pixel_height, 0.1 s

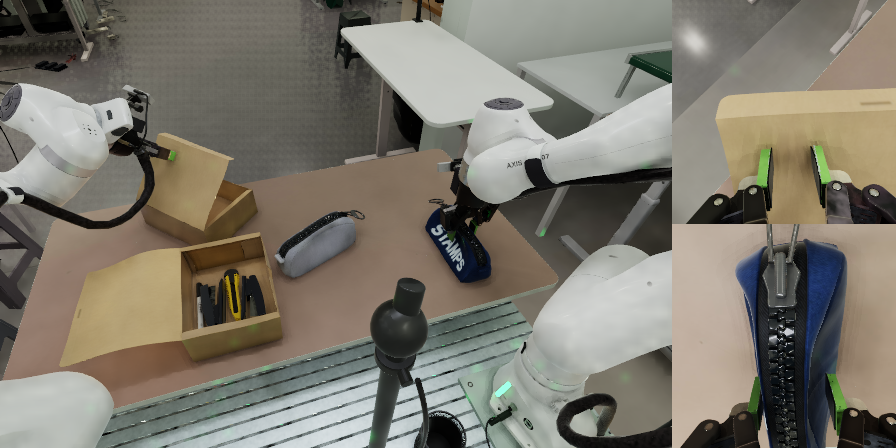R 306 676 670, 0 100 1, 96 0 27, 49. L -429 546 824, 35 71 62, 87 0 -49, 31. Camera 741, 0 69 72, 100 0 0

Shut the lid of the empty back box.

R461234064500500500461 L180165138500500500499
